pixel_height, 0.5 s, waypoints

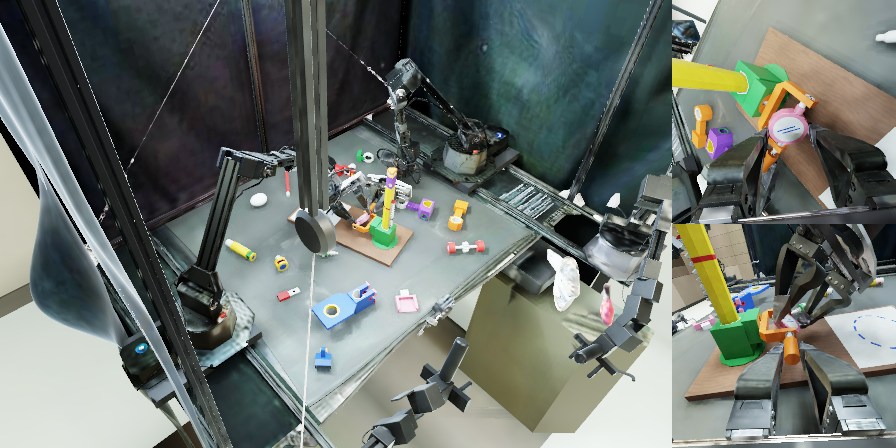R 103 969 1040, -54 -1 -84, -83 14 54, 14. L 66 961 993, 58 70 -41, -80 59 -12, 41. Camera 1017, 0 71 71, 100 0 0

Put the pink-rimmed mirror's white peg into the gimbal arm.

R371209048496498501486 L361216057501499500459
